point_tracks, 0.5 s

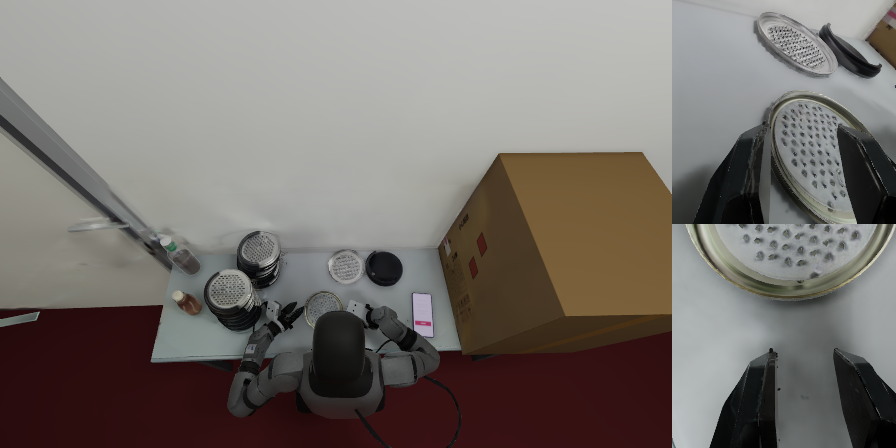R 64 338 1144, -53 26 81, 35 -80 49, 29. L -135 294 1137, 66 -50 56, 72 20 -66, 35. Camera 1197, 1 -50 -87
0: (374.9, 317.5, 1.048)
1: (351.5, 324.8, 1.132)
2: (356.0, 311.8, 1.156)
10: (272.2, 329.6, 1.069)
11: (303.2, 309.4, 1.118)
12: (293.3, 303.6, 1.155)

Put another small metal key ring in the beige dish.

0: (417.4, 322.6, 1.039)
1: (392.5, 322.4, 1.139)
2: (400.9, 312.2, 1.158)
10: (272.2, 329.6, 1.069)
11: (303.3, 309.4, 1.118)
12: (293.2, 303.6, 1.155)
